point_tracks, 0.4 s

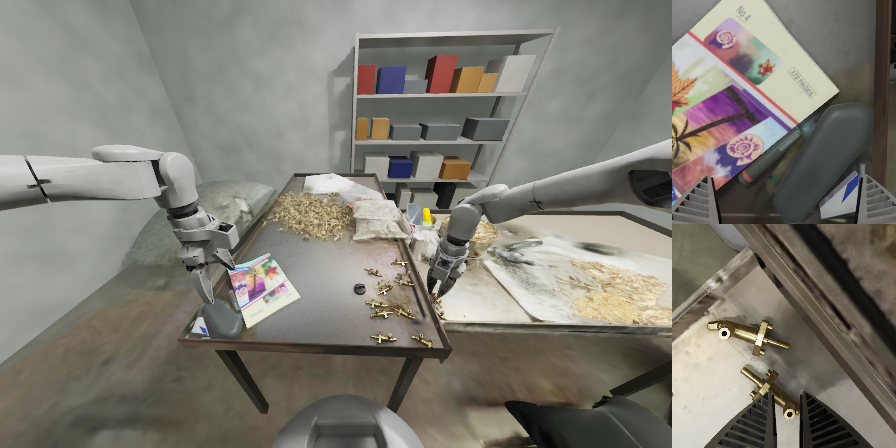R 363 251 710, 1 84 54, -75 -35 56, 19. L -337 174 569, 2 84 54, -5 54 -84, 110. Base. Camera 573, -1 -84 -54
0: (444.6, 269.0, 0.645)
1: (440.7, 295.4, 0.699)
2: (429.5, 289.5, 0.721)
10: (205.9, 252.1, 0.504)
11: (208.1, 302.6, 0.515)
12: (232.4, 267.0, 0.624)
base: (0.000, 0.000, 0.000)

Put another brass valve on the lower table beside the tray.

0: (446.3, 266.7, 0.637)
1: (442.8, 293.8, 0.689)
2: (431.1, 287.7, 0.713)
10: (205.9, 252.1, 0.504)
11: (208.1, 302.6, 0.515)
12: (232.4, 267.1, 0.624)
